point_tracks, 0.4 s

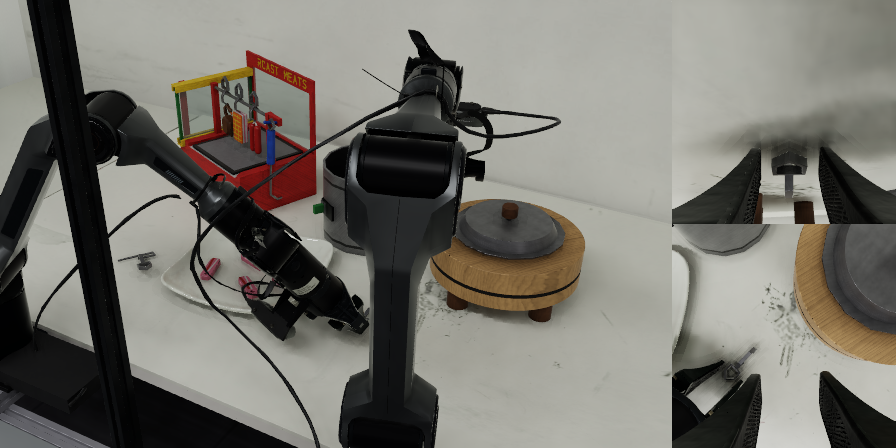R 121 -33 1060, 5 58 81, 99 7 -12, 34. L 23 140 1153, 49 51 71, -58 -42 70, 35. Camera 711, 0 -87 -50
0: (429.1, 141.3, 0.963)
1: (405.4, 198.8, 1.064)
2: (445.0, 201.4, 1.057)
10: (309.8, 281.9, 1.068)
11: (340.5, 309.7, 1.172)
12: (362.5, 328.2, 1.134)

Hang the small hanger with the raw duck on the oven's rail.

0: (428.9, 141.0, 0.963)
1: (405.0, 198.6, 1.063)
2: (445.2, 201.2, 1.057)
10: (313.2, 281.8, 1.072)
11: (345.2, 311.0, 1.173)
12: (364.4, 326.4, 1.141)
